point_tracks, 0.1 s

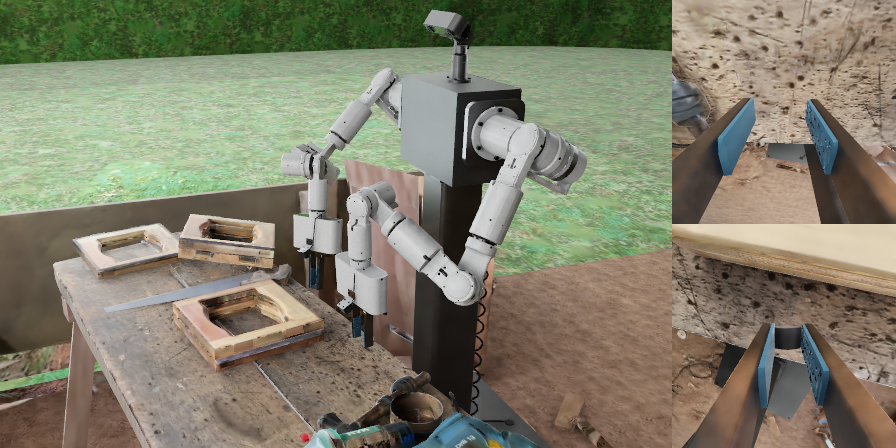R -53 159 1974, -3 99 13, -68 -11 72, 19. L 61 256 1683, 4 93 36, -52 -29 81, 41. Camera 913, 0 -94 -34
0: (317.2, 239.3, 1.959)
1: (321.1, 284.9, 1.960)
2: (311.3, 282.4, 1.988)
10: (361.4, 289.0, 1.640)
11: (355.6, 331.0, 1.708)
12: (370.2, 342.0, 1.659)

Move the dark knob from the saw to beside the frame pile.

0: (328.1, 249.2, 1.915)
1: (328.4, 295.3, 1.922)
2: (324.2, 293.7, 1.939)
10: (360.4, 288.2, 1.642)
11: (354.8, 330.2, 1.710)
12: (369.2, 341.1, 1.661)
